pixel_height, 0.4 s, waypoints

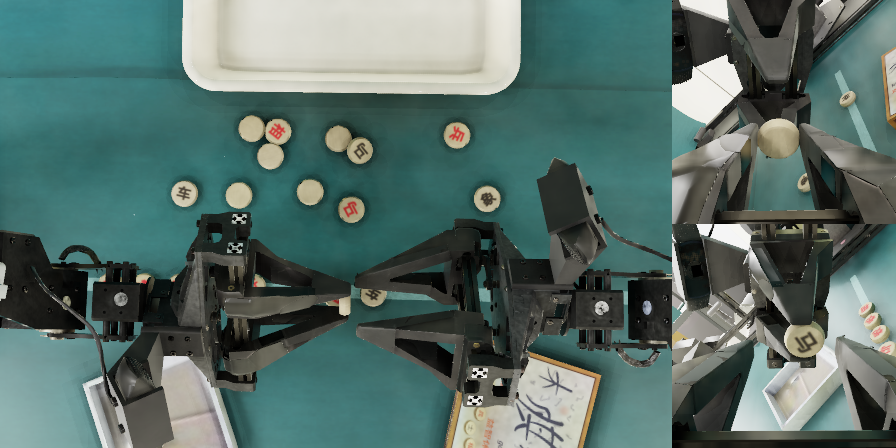R 25 719 -21, -100 0 3, 2 71 70, 45. L -8 721 -22, 100 0 -2, -2 71 -70, 21. Camera 863, -1 100 5, 100 1 0

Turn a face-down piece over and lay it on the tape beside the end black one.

R359301143501500500501 L337308144500500498489
